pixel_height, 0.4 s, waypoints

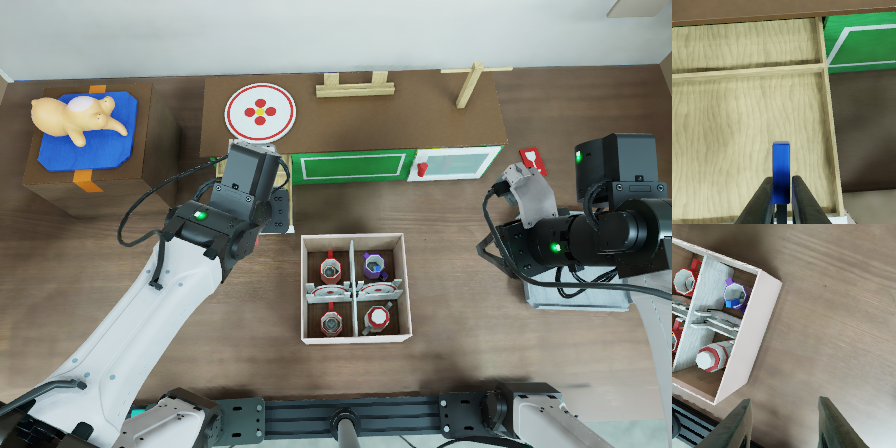R 224 541 170, -34 91 23, 90 24 36, 28. L -118 622 273, 2 84 54, 100 -1 -2, 7. Camera 791, 0 94 35, 100 0 0

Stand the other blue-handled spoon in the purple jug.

R451243270464520522501 L260233195532528516496
